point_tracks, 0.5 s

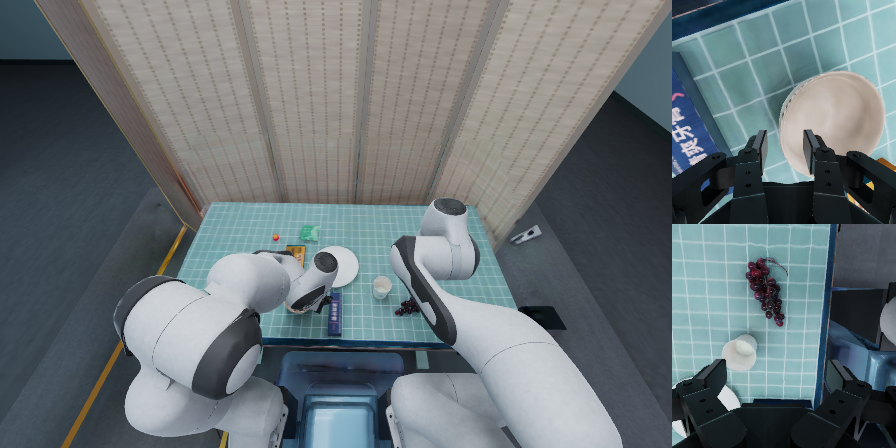R 250 168 846, 0 64 77, 0 77 -64, 85. L -90 285 1022, -19 55 81, -91 -40 6, 32. Camera 1061, 0 -63 -78
0: (425.9, 257.1, 0.753)
1: (413.1, 263.5, 0.879)
2: (419.4, 293.8, 0.812)
10: (316.4, 288.3, 0.924)
11: (306.0, 296.8, 1.024)
12: (318.4, 302.5, 1.021)

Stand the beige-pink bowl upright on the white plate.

0: (425.9, 257.1, 0.753)
1: (413.2, 263.5, 0.879)
2: (419.4, 293.8, 0.812)
10: (315.8, 291.4, 0.950)
11: (305.6, 299.4, 1.049)
12: (317.8, 305.0, 1.046)
